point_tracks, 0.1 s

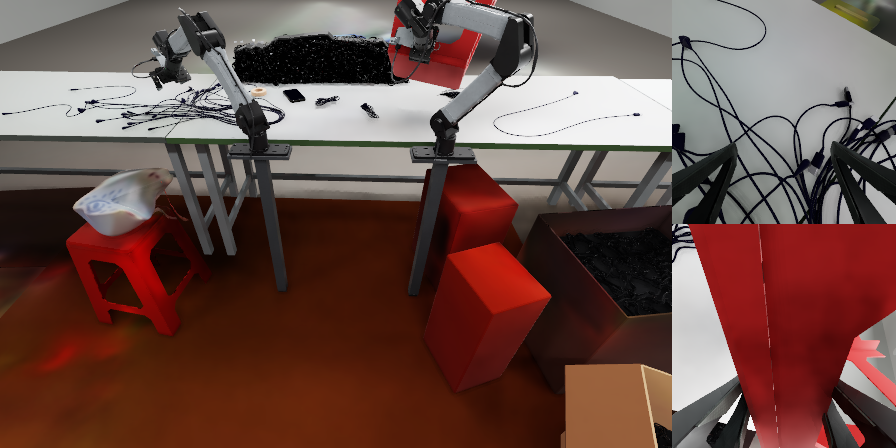R 300 -583 1182, 28 -11 95, 27 -94 -19, 60. L -704 -589 1474, -50 21 84, 70 -47 54, 98. Camera 598, -1 -76 -65
0: (423.1, 37.6, 1.067)
1: (420.8, 64.0, 1.190)
2: (428.4, 39.3, 1.174)
10: (172.4, 67.9, 1.373)
11: (182.4, 80.9, 1.505)
12: (155.7, 88.2, 1.442)

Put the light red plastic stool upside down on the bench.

0: (428.0, 44.6, 1.085)
1: (434.9, 57.1, 1.194)
2: (438.5, 44.4, 1.179)
10: (172.4, 67.8, 1.373)
11: (182.4, 80.9, 1.505)
12: (155.7, 88.2, 1.442)
